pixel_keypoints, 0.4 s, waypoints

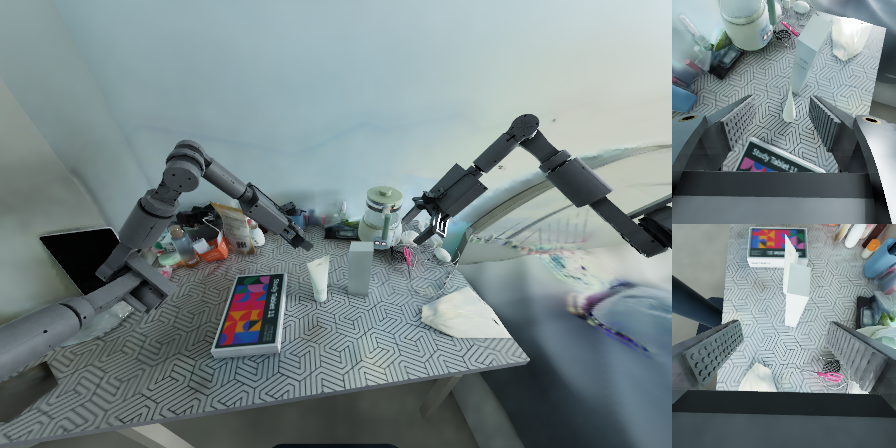R 198 21 614, -58 68 45, -7 -59 80, 81. L -88 41 623, 51 50 70, 47 52 -71, 57. Base. Camera 650, 0 -81 -58

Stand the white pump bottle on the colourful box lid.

R608463500580530500567496500 L437488500474536495463510505 B518495489
